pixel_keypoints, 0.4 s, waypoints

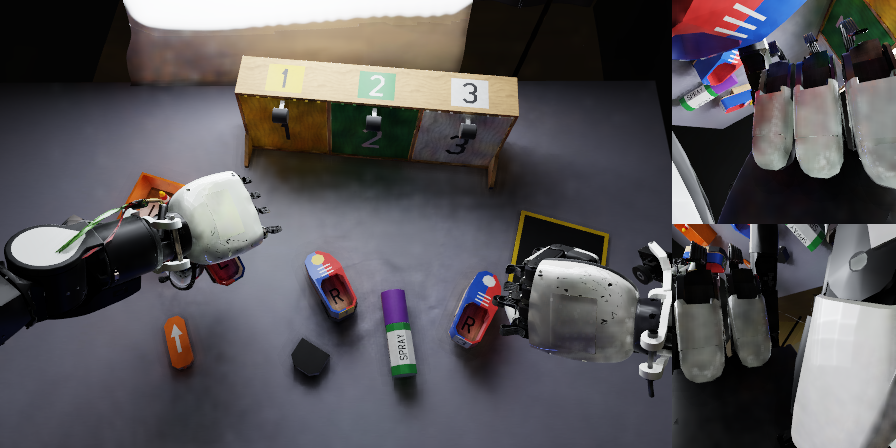R 239 81 593, 0 39 92, 98 17 -7, 47, tips 39 106 69, 43 36 75, 22 73 5, 37 71 -9, 48 71 -25. L -149 35 667, 16 67 73, 81 -51 29, 40, tips 44 -104 71, 44 -38 74, 22 -72 11, 34 -72 -3, 47 -70 -18. Camera 726, 0 -40 -92

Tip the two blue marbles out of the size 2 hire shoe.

R688581503624624499678628507t500500500i500500500 L353447552408547514380571525t500500500i500500500
